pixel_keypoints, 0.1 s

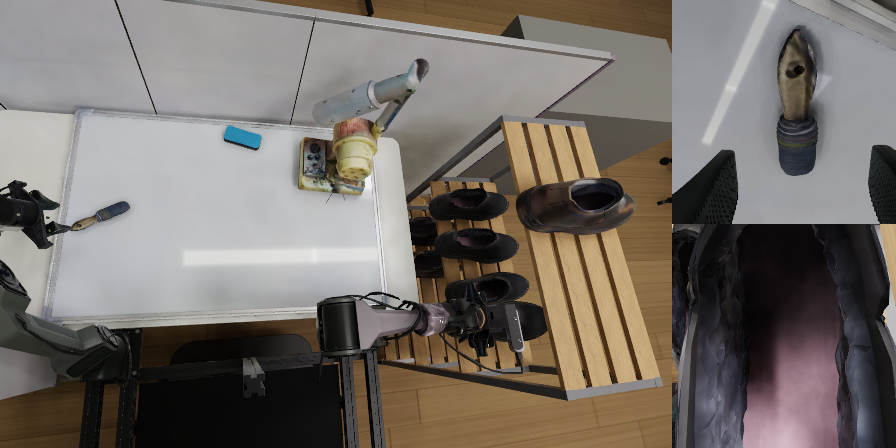R 359 235 896, 51 25 82, 5 95 -32, 75. L -658 -14 862, 9 9 99, -51 -85 12, 55. Camera 1057, 24 -29 -93

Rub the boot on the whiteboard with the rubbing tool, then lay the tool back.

R646652552651640541654673554 L174482500218473500229510500
